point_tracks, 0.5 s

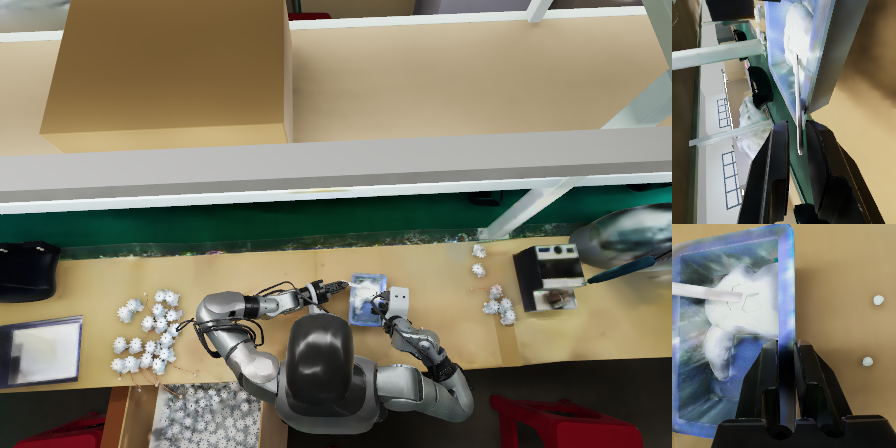R 130 224 1067, -18 -25 95, 96 16 22, 8. L 22 169 1069, 89 -19 42, -36 29 89, 11. Camera 1141, -1 -33 -94
0: (397.3, 327.2, 0.953)
1: (378.2, 304.6, 1.064)
2: (387.7, 305.7, 1.070)
10: (303.8, 296.8, 1.018)
11: (341.8, 285.8, 1.082)
12: (346.0, 284.2, 1.055)

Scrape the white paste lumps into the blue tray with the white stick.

0: (397.2, 327.1, 0.953)
1: (379.5, 304.7, 1.065)
2: (386.3, 305.5, 1.070)
10: (304.0, 295.4, 1.020)
11: (342.1, 284.5, 1.083)
12: (345.9, 283.0, 1.057)
